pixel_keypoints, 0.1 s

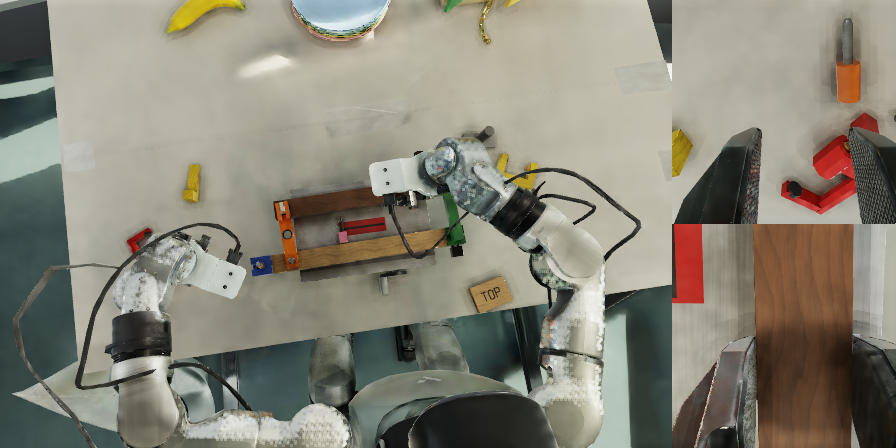R 98 -53 768, -42 20 88, -15 -98 15, 30. L -225 61 735, -10 6 99, -39 92 -10, 30. Camera 833, 0 -16 -99

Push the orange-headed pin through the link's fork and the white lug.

R602421500559462503556445497 L332561528350587522360540524
